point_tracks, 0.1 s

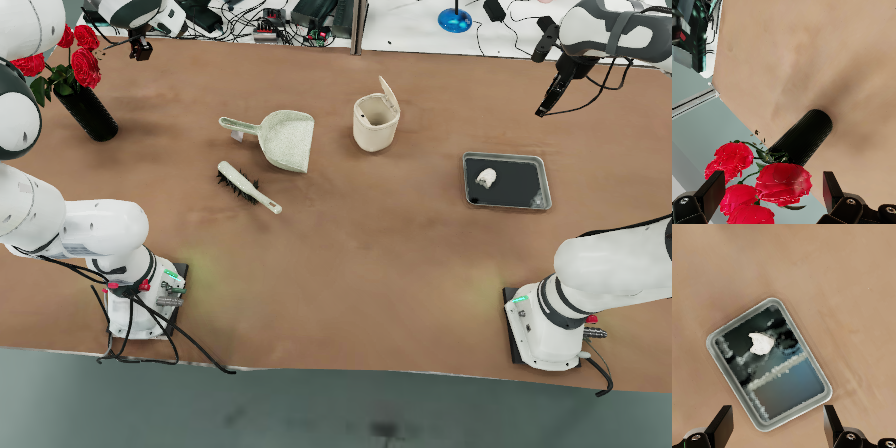R 549 -312 1003, -7 47 88, 55 -72 43, 76. L -533 -467 967, -60 9 79, 36 92 17, 78. Camera 1030, 1 -45 -89
0: (572.5, 67.6, 0.898)
1: (538.4, 116.3, 0.983)
2: (549.8, 95.0, 1.024)
10: (134.8, 15.0, 0.872)
11: (135.0, 59.0, 0.975)
12: (117.4, 20.6, 0.959)

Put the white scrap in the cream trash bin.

0: (562.4, 83.0, 0.916)
1: (534.9, 130.9, 1.002)
2: (538.0, 105.5, 1.044)
10: (133.4, 33.9, 0.887)
11: (123.1, 69.4, 0.981)
12: (114.8, 29.2, 0.965)
